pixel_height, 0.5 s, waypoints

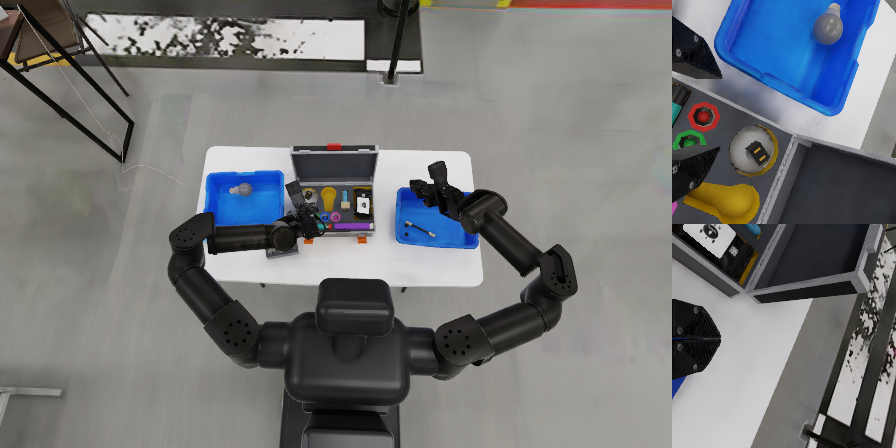R 279 1130 530, -34 71 62, 88 0 48, 0. L -137 1165 442, -21 85 48, 91 -1 41, 61. Camera 1330, 0 95 32, 100 0 0

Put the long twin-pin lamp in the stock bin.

R413184200 L249226147500457500501
